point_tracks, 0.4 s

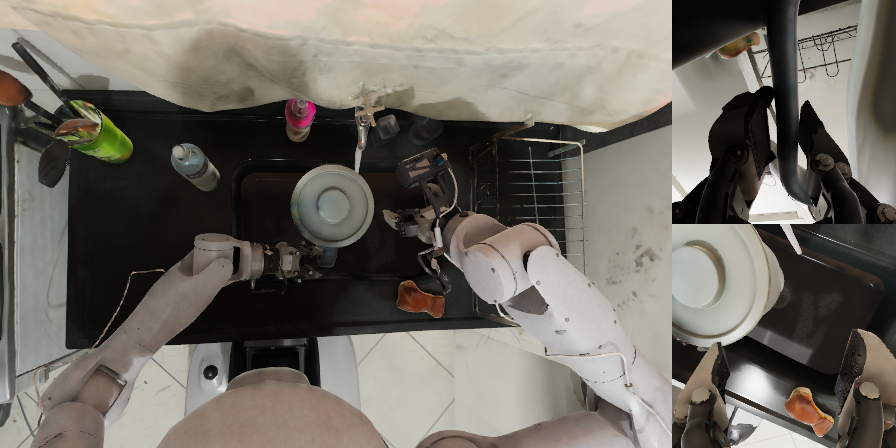R 126 -34 709, -40 -34 85, 88 -40 26, 81. L -25 81 895, 92 3 39, 10 -98 -16, 16. Camera 1079, 14 -8 -99
0: (448.7, 228.3, 0.607)
1: (382.1, 216.1, 0.695)
2: (428.6, 194.6, 0.722)
10: (273.7, 259.6, 0.848)
11: (326.0, 251.9, 0.893)
12: (324.4, 267.0, 0.898)

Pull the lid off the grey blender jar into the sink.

0: (401.1, 221.1, 0.622)
1: (345.7, 218.7, 0.720)
2: (392.0, 197.3, 0.743)
10: (275.1, 256.9, 0.867)
11: (326.1, 253.3, 0.911)
12: (325.2, 261.6, 0.914)
